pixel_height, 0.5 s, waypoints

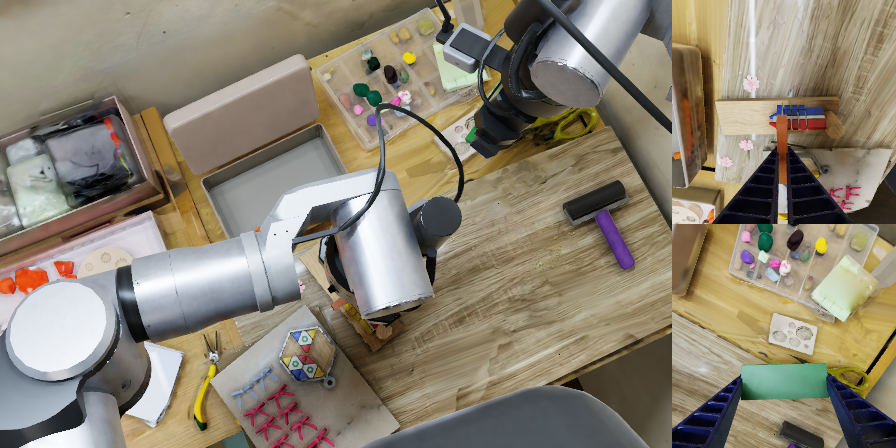R 201 840 330, -17 98 12, 59 0 81, 80. L 25 872 115, 0 100 0, 62 0 -78, 9. Camera 957, 0 97 22, 100 0 0

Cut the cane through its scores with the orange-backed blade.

R492120117501500500486 L356292065500500500491
